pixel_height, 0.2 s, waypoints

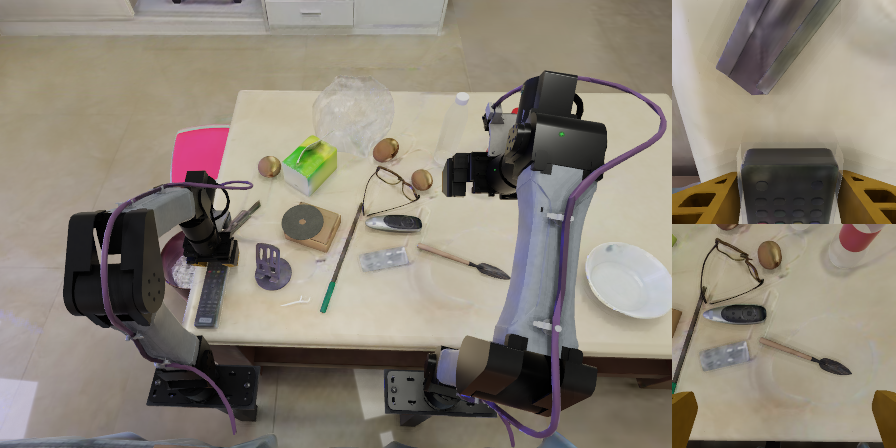R 238 520 404, 0 87 48, 100 1 -3, 93. L -284 805 407, 0 100 -1, 100 0 0, 47. Camera 822, -1 85 53, 100 2 0

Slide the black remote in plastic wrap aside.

L217264016498499499497
